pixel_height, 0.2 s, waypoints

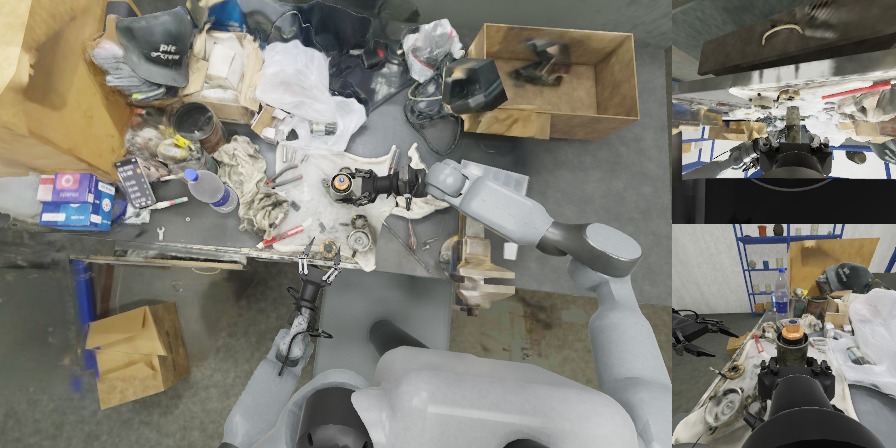R 11 981 267, -87 49 4, 5 0 100, 63. L -24 958 107, 30 25 92, -95 0 31, 75. Camera 1065, 0 99 17, 100 0 0

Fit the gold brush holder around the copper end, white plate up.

R339190084499500500493 L323262049492496503501
